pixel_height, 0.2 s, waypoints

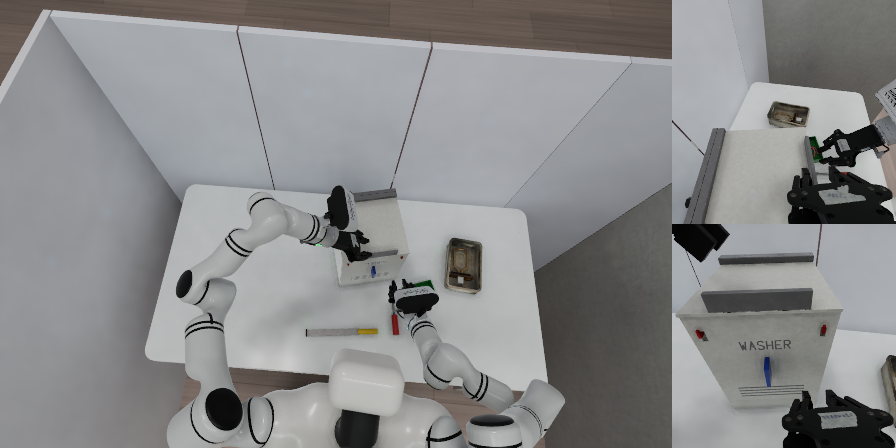R 202 1104 315, -11 67 73, 99 0 15, 24. L 92 940 362, 64 77 9, 15 0 -99, 30. Camera 1269, 2 91 41, 100 -2 0

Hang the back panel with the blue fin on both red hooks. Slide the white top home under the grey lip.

R400285164500500500501 L364247332500500501500
